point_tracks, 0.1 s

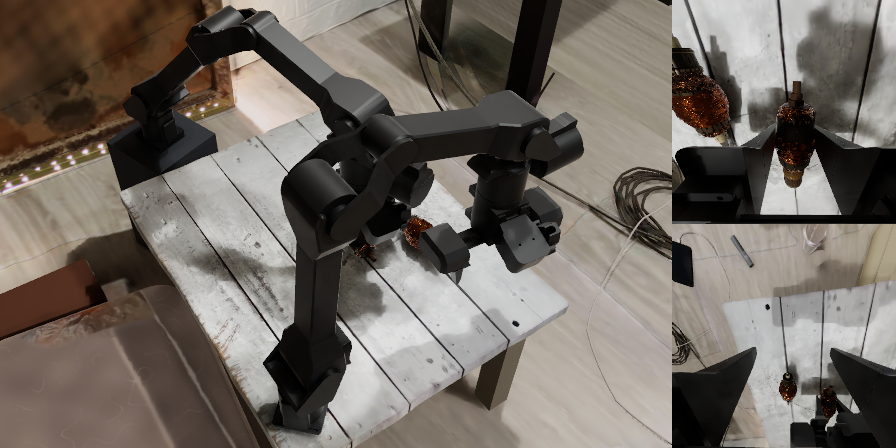R 199 54 1010, 1 68 73, -89 34 -30, 84. L 34 22 1151, 0 67 74, -89 35 -30, 36. Camera 896, -1 -68 -74
0: (496.9, 201.2, 0.922)
1: (515.2, 250.5, 1.026)
2: (451.0, 277.8, 0.994)
10: (359.5, 183.1, 1.062)
11: (342.1, 244.6, 1.143)
12: (373.8, 232.0, 1.160)

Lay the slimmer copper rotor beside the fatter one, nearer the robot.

0: (495.7, 201.9, 0.923)
1: (515.1, 251.1, 1.027)
2: (449.6, 278.5, 0.995)
10: (363.0, 189.5, 1.074)
11: (355.8, 246.2, 1.160)
12: (367.1, 241.8, 1.166)
